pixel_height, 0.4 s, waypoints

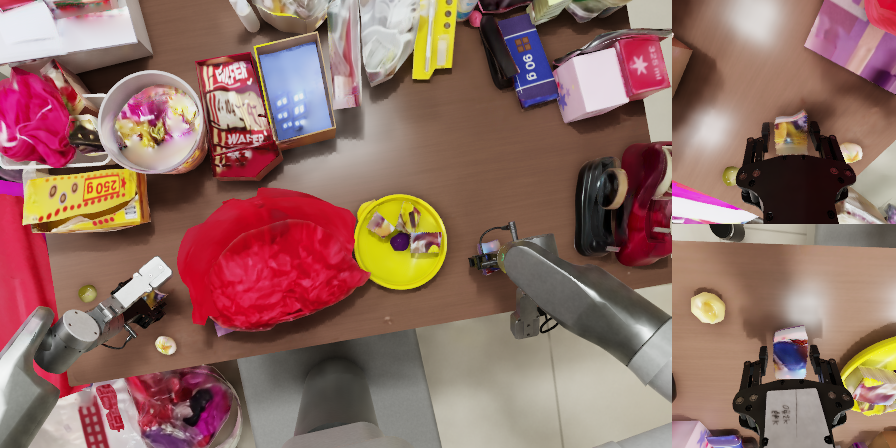R 293 1144 -19, 0 100 0, -98 0 -22, 52. L -346 1145 -93, 18 97 19, 69 1 -72, 50. Camera 1175, 0 100 4, 100 0 0

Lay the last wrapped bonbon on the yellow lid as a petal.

R492258021499500500489 L150297021500499500491
